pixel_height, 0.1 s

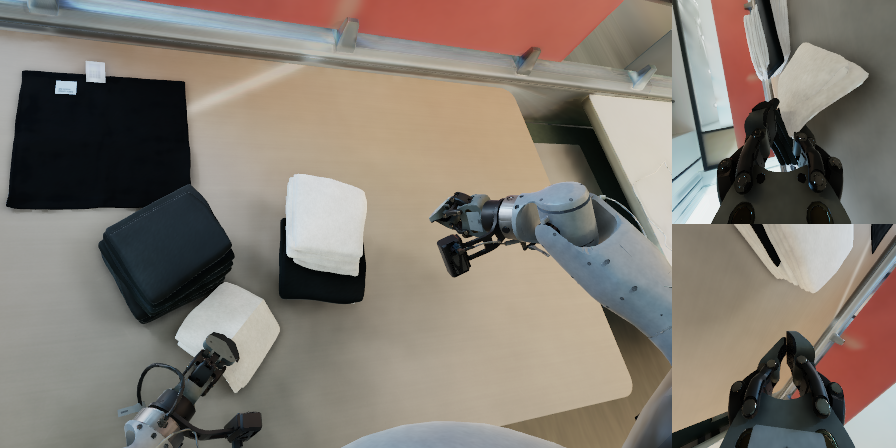R 452 685 434, -44 82 36, -63 -57 54, 0. L 92 805 178, 52 24 82, -12 97 -20, 11. Camera 870, 30 84 46, 94 -34 0

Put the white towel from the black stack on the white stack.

R436215184 L225346074500498500489
